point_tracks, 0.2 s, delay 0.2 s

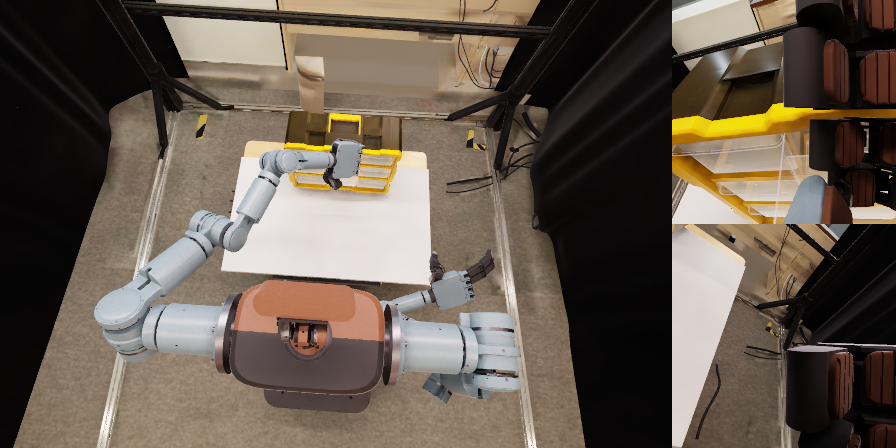R 378 117 1128, 3 -51 86, -100 -6 0, 145, tips -79 -43 124, -125 -204 91, -101 -217 86, -14 -82 62, 5 -92 52. L -6 -207 1171, -61 -33 72, 77 -44 46, 0, tips -65 89 89, -67 102 100, -38 91 81, -12 82 60, 8 92 53. Camera 1327, 2 -34 -94
0: (463.3, 284.5, 1.025)
1: (478.4, 261.6, 1.128)
2: (427.5, 258.6, 1.129)
3: (-0.079, -0.043, 0.124)
4: (-0.125, -0.204, 0.091)
5: (-0.101, -0.217, 0.086)
6: (-0.014, -0.082, 0.062)
7: (0.005, -0.092, 0.052)
10: (357.6, 170.2, 1.085)
11: (336.4, 161.3, 1.175)
12: (331.8, 163.5, 1.166)
13: (-0.065, 0.089, 0.089)
14: (-0.067, 0.102, 0.100)
15: (-0.038, 0.091, 0.081)
16: (-0.012, 0.082, 0.060)
17: (0.008, 0.092, 0.053)

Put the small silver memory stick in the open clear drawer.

0: (463.3, 284.5, 1.025)
1: (478.5, 261.5, 1.128)
2: (427.5, 258.6, 1.129)
7: (0.005, -0.092, 0.053)
10: (357.6, 170.6, 1.088)
11: (336.4, 161.8, 1.178)
12: (331.8, 164.0, 1.169)
14: (-0.067, 0.102, 0.101)
16: (-0.012, 0.082, 0.061)
